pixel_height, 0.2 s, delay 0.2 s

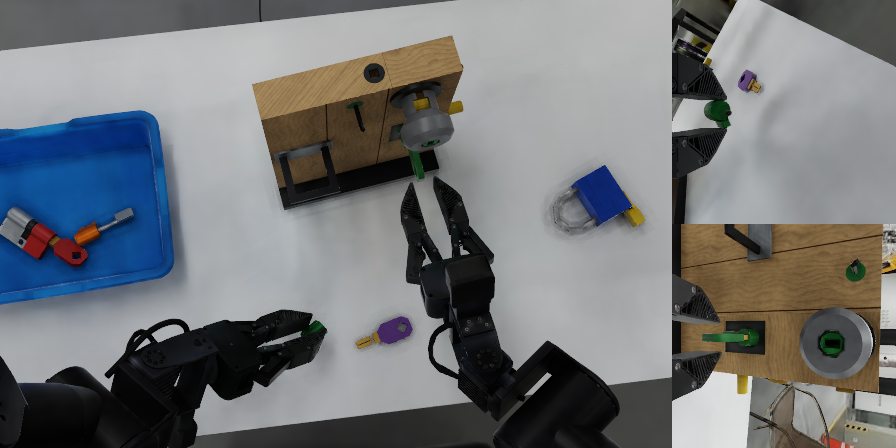R 113 1018 266, -20 33 92, 97 -4 23, 26. L -35 1119 103, 73 61 32, -62 38 69, 26. Camera 1178, 0 98 22, 100 0 0

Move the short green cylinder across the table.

R426193160500500500501 L301340056525520508474
